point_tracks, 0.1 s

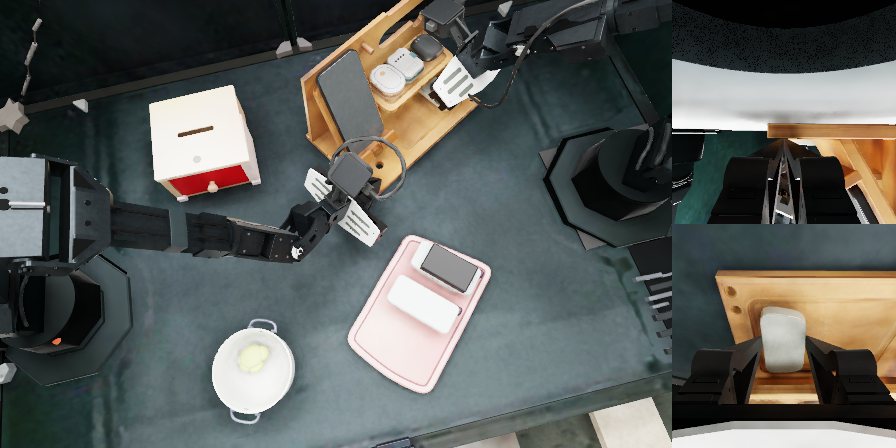R 192 -233 725, -23 4 97, -72 66 -20, 38. L 68 -69 697, 66 -48 57, -70 -66 26, 0. Camera 665, -5 -32 -95
0: (485.1, 63.1, 0.608)
1: (456.4, 81.7, 0.730)
2: (434.2, 101.5, 0.719)
10: (328.6, 216.6, 0.629)
11: (372.2, 179.5, 0.700)
12: (380.8, 187.0, 0.695)

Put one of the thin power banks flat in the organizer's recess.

0: (479.9, 63.5, 0.615)
1: (450.5, 83.3, 0.736)
2: (432.2, 99.7, 0.727)
10: (324.9, 220.1, 0.646)
11: (366.0, 185.3, 0.722)
12: (374.4, 192.6, 0.717)
